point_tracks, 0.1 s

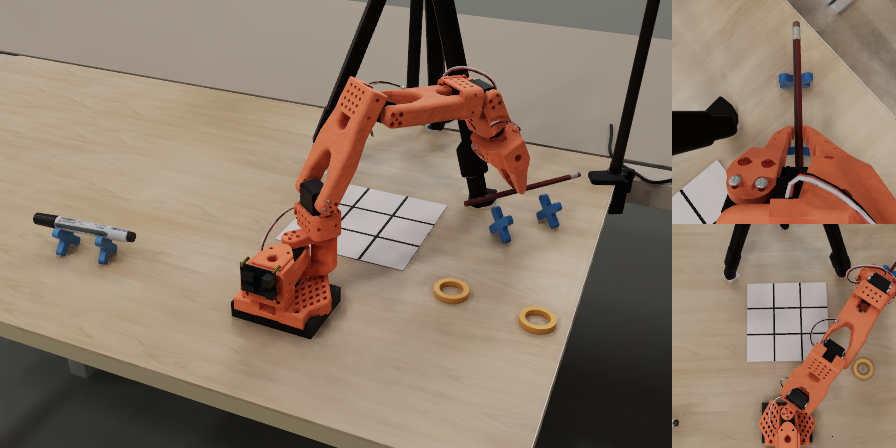R 225 -55 1048, 40 64 65, 44 49 -75, 6. Camera 565, 0 -86 -51
0: (485.1, 112.6, 0.970)
1: (505.5, 176.3, 1.058)
2: (517.6, 185.5, 1.038)

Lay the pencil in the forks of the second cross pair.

0: (496.3, 114.8, 0.978)
1: (517.0, 178.8, 1.064)
2: (526.4, 185.9, 1.049)
